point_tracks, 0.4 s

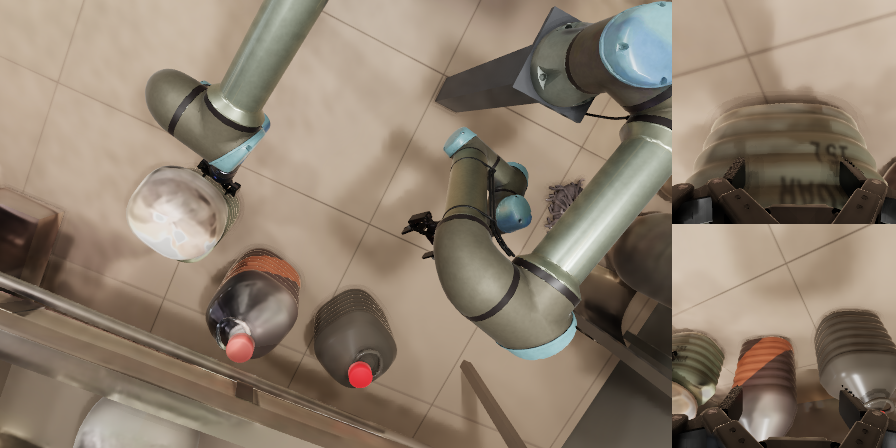R 211 55 1125, -57 27 78, 63 75 20, 88. L -403 -133 1386, -41 23 88, 75 63 18, 87. Camera 1531, 5 22 -97
0: (448.0, 233.1, 1.032)
1: (401.8, 229.4, 1.114)
2: (425.1, 258.6, 1.136)
10: (221.9, 172.1, 1.280)
11: (228.7, 194.6, 1.396)
12: (203.1, 173.8, 1.377)

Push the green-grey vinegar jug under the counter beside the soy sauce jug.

0: (448.0, 233.1, 1.032)
1: (401.8, 229.3, 1.114)
2: (425.1, 258.6, 1.136)
10: (218.6, 173.6, 1.273)
11: (225.8, 196.6, 1.388)
12: (199.8, 176.0, 1.369)
